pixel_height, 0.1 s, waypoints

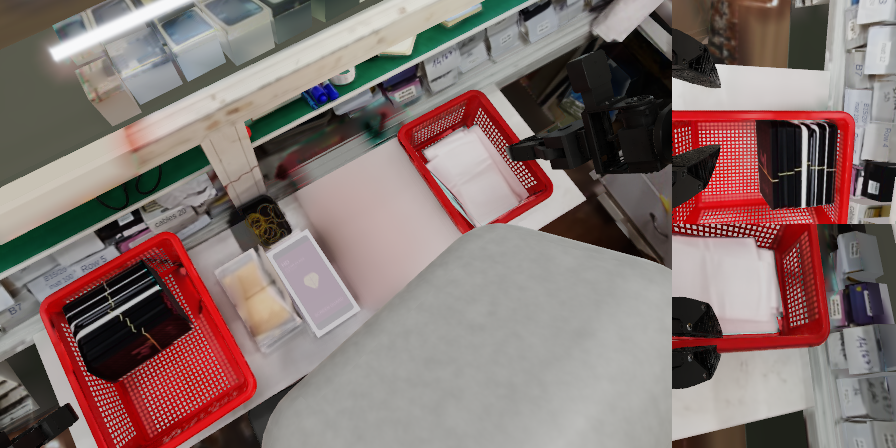R 321 806 391, -37 86 36, 85 16 49, 4. L -387 713 -67, 0 95 30, 84 -16 52, 58. Camera 889, 0 96 29, 100 0 0

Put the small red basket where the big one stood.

R479168083499503500496 L052424175501500500501
